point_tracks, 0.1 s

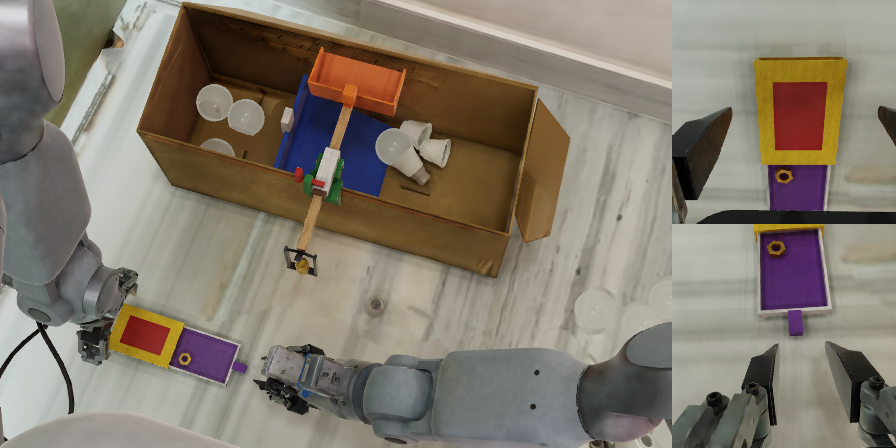R -107 215 1154, -63 3 78, 31 -91 28, 32. L -314 146 1156, -3 30 95, 31 -91 29, 91. Camera 1211, 0 -30 -95
0: (312.6, 381.2, 1.061)
1: (256.7, 387.9, 1.147)
2: (268.6, 353.8, 1.161)
10: (100.2, 307.7, 1.042)
11: (135.8, 288.7, 1.172)
12: (106.5, 360.1, 1.140)

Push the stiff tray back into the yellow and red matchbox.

0: (301.0, 379.5, 1.077)
1: (246.4, 386.3, 1.163)
2: (258.2, 352.8, 1.177)
10: (103.9, 311.6, 1.063)
11: (138.5, 292.1, 1.194)
12: (109.7, 363.2, 1.161)
